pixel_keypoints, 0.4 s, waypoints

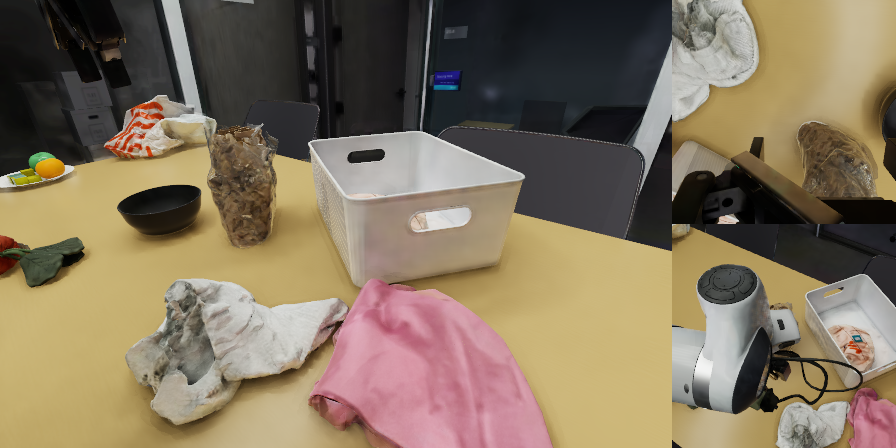R -276 -167 401, 9 82 56, -76 -30 57, 88. Camera 341, -4 -89 -46

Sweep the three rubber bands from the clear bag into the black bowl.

R286148698341304674304298648
